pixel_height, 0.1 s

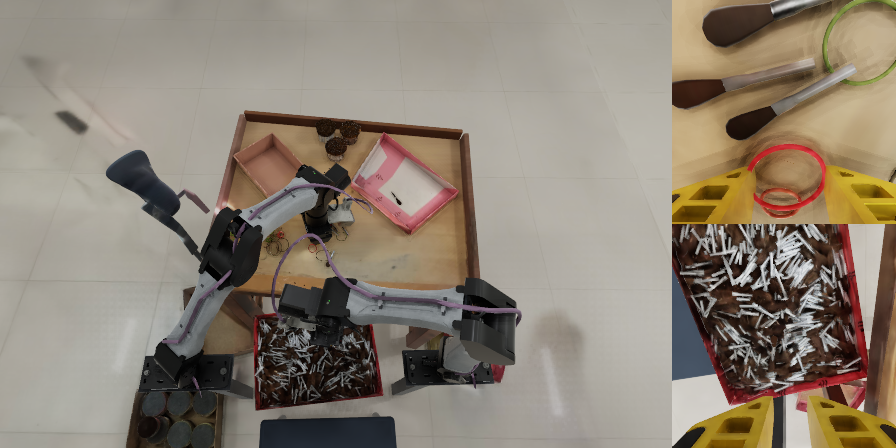R -7 884 184, -9 100 1, 13 0 99, 17. L -34 958 465, -1 100 0, 30 0 -95, 35. Camera 970, 2 89 46, 100 -2 0

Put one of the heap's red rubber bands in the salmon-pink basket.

R325329086500500500499 L317231028501500498493
